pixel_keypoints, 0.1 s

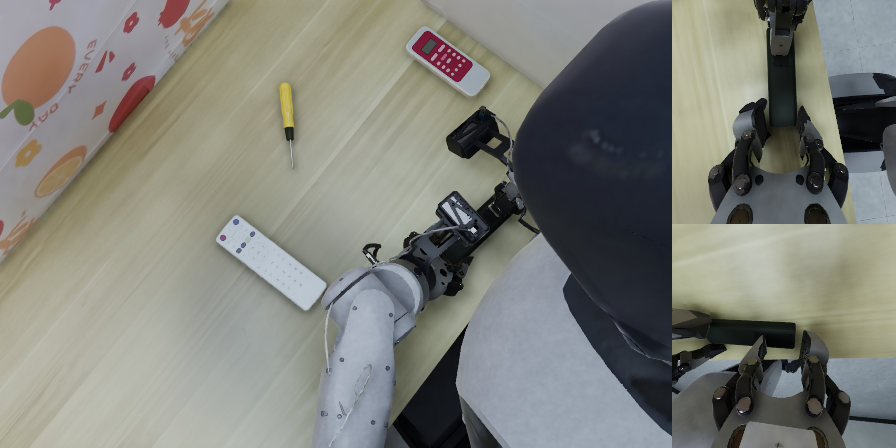R 250 -37 1218, -14 20 97, 73 -64 24, 48. L 170 37 1206, 54 -30 79, 66 73 -17, 37. Camera 1206, 0 -22 -97

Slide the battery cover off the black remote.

R703427491653487490690435493 L575584502622557505602526502
